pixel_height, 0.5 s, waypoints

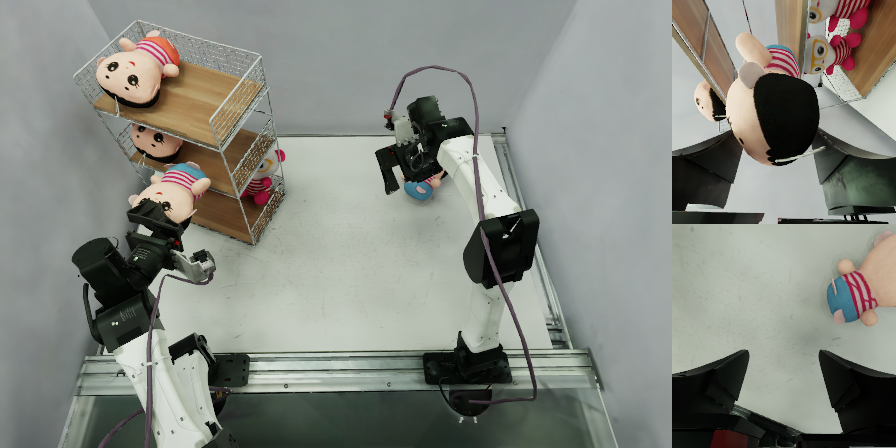R 175 779 581, -26 90 36, 88 8 46, 86. L -345 646 395, 23 26 94, -13 96 -23, 77. Camera 968, 0 86 51, 100 0 0

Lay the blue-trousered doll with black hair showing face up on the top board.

R412169187511554492501 L156213332505497501459
